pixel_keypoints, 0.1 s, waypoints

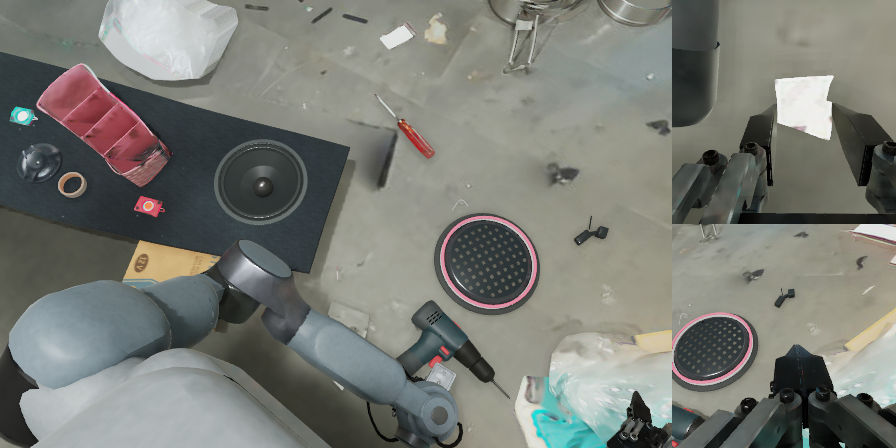R 458 263 782, 35 -51 79, 90 41 -14, 0. L 159 414 1081, 5 40 92, 85 46 -24, 36. Camera 1039, 0 -33 -94

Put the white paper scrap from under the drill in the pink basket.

R808856500791752501804761501 L580752469590778465572762468
